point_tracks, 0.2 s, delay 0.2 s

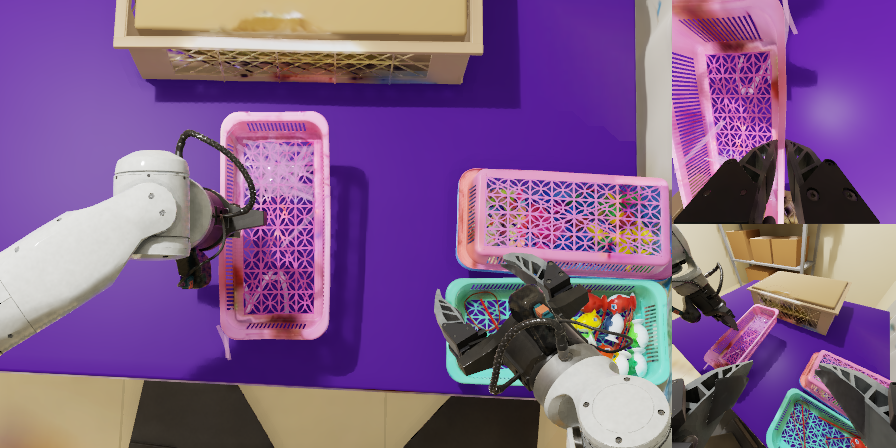R 152 65 1112, -44 -53 73, 86 -48 17, 79. L -137 0 1282, 18 6 98, -98 2 18, 7. Camera 1343, 0 -21 -98
0: (543.0, 353.6, 1.025)
1: (438.8, 307.1, 1.104)
2: (516.0, 262.0, 1.121)
10: (194.6, 216.9, 1.165)
11: (214.5, 223.9, 1.285)
12: (235.3, 223.6, 1.280)

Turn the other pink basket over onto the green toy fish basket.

0: (554.8, 303.9, 0.998)
1: (438.6, 277.4, 1.072)
2: (507.0, 217.1, 1.092)
10: (190.4, 224.9, 1.133)
11: (227.3, 205.5, 1.248)
12: (242.6, 206.6, 1.242)
